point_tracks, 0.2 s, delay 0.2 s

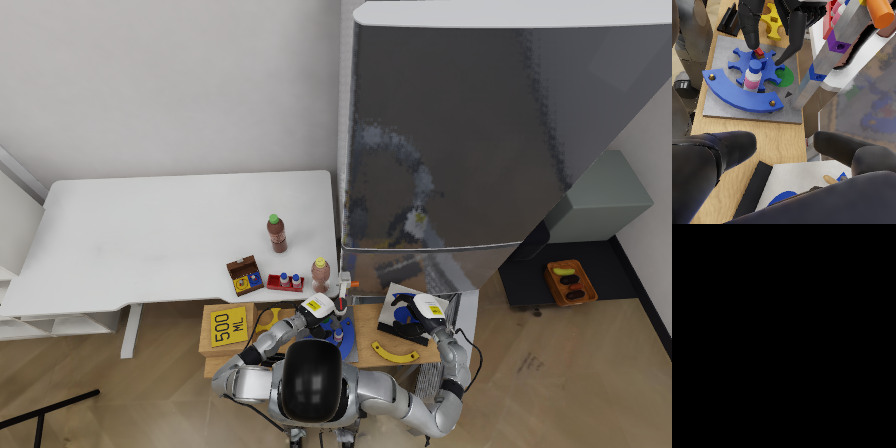R 192 288 1182, -75 21 63, -3 -96 27, 45, tips -19 92 191, -20 151 198, -18 100 111, -38 101 108, -57 105 101. L -7 348 1256, 49 62 61, 56 -76 33, 43, tips 10 93 193, 11 152 198, 12 102 112, 31 108 109, 50 113 101. Camera 1278, 2 -53 -85
0: (429.4, 311.4, 1.106)
1: (396.4, 324.0, 1.173)
2: (394.8, 303.2, 1.191)
3: (-0.019, 0.092, 0.191)
4: (-0.020, 0.151, 0.198)
5: (-0.018, 0.100, 0.111)
6: (-0.038, 0.101, 0.108)
7: (-0.057, 0.105, 0.101)
10: (315.6, 308.7, 1.182)
11: (339.1, 317.9, 1.266)
12: (328.6, 333.7, 1.245)
13: (0.010, 0.093, 0.193)
14: (0.011, 0.152, 0.198)
15: (0.012, 0.102, 0.112)
16: (0.031, 0.108, 0.109)
17: (0.050, 0.113, 0.101)

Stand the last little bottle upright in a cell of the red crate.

0: (429.4, 311.4, 1.106)
1: (396.4, 324.8, 1.172)
2: (394.7, 302.4, 1.192)
3: (-0.019, 0.093, 0.191)
10: (317.1, 310.9, 1.181)
11: (341.5, 319.2, 1.265)
12: (329.3, 337.1, 1.241)
14: (0.012, 0.152, 0.198)
